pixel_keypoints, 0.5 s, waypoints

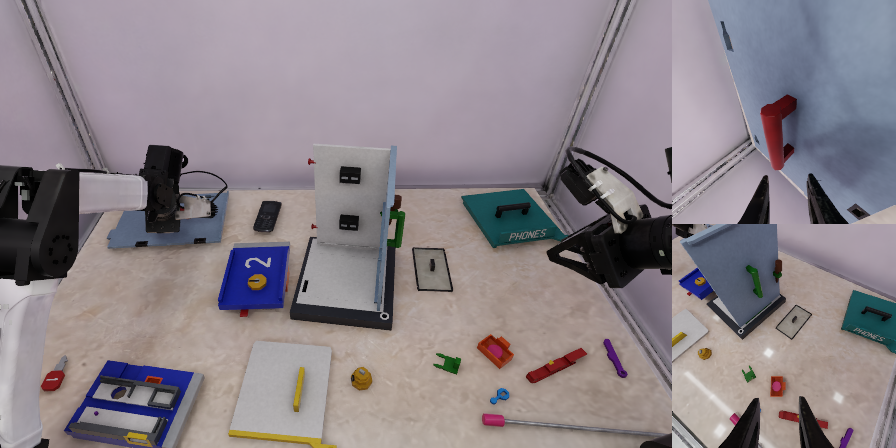R 306 34 576, -44 11 89, 81 -38 44, 29. L -385 -24 969, -33 12 94, 6 99 -10, 29. Camera 664, 0 -76 -65

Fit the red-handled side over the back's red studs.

R827528500715550498738526502 L327468506330497506330460506
